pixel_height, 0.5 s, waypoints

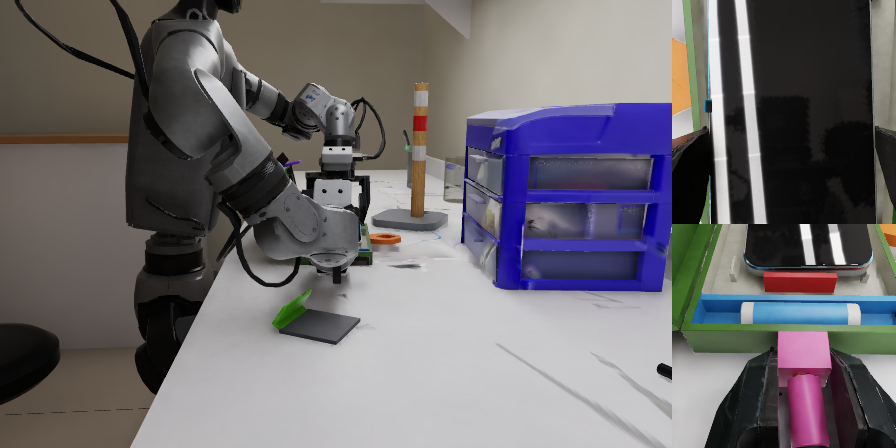R -4 195 667, 2 43 90, 100 0 -2, 22. L 3 166 809, 0 93 -37, -100 1 2, 73. Camera 208, 0 21 98, 100 0 0

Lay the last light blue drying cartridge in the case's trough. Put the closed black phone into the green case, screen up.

R334260013501500499478 L336222038498501501459
